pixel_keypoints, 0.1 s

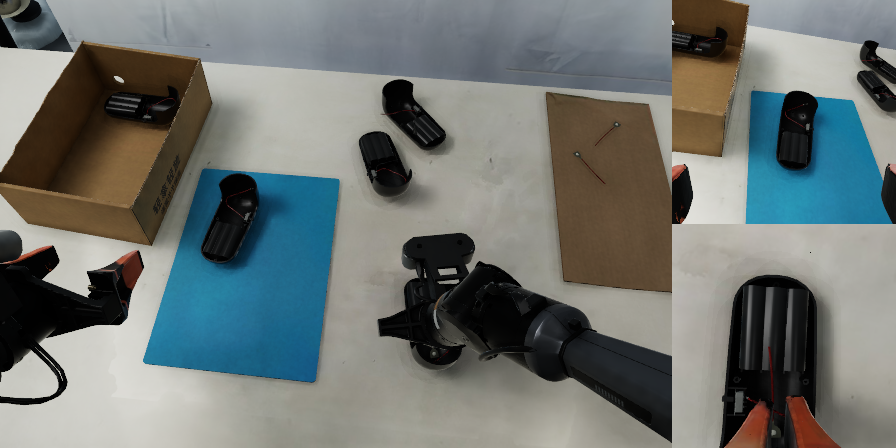R 130 128 703, 0 24 97, 100 -9 3, 10. L -254 39 560, 27 -46 84, 96 4 -29, 100. Camera 722, 0 -52 -85

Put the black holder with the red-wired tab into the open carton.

R627621455590636463617632463 L185611487331528492236527503
